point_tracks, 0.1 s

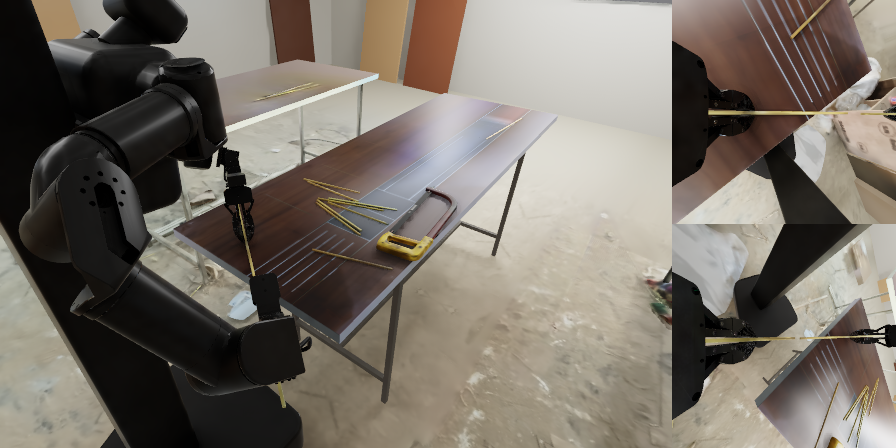R -135 267 817, -19 33 92, 95 -17 26, 6. L -274 42 1182, 14 98 16, -95 17 -26, 6. Camera 714, 0 -83 -56
0: (274.5, 349.9, 0.706)
1: (265.5, 353.2, 0.813)
2: (278.0, 349.9, 0.820)
10: (238.6, 198.9, 1.163)
11: (241.2, 238.8, 1.178)
12: (250.0, 237.2, 1.185)

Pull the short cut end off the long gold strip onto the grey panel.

0: (274.7, 349.2, 0.705)
1: (267.3, 352.0, 0.814)
2: (276.8, 349.5, 0.819)
10: (238.7, 198.9, 1.162)
11: (242.2, 238.6, 1.179)
12: (248.9, 237.4, 1.184)
